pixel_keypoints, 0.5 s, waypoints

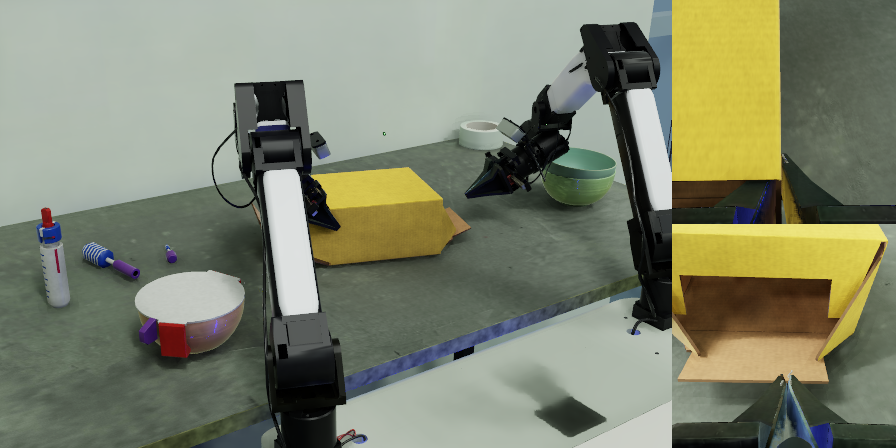R 252 -57 1506, -85 52 -1, -23 -36 90, 0. L -5 1 1336, 66 63 41, 23 35 -91, 3. Camera 592, 0 -92 -38

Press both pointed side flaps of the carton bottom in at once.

R651417526600469526596465526 L447430500498503502495498498
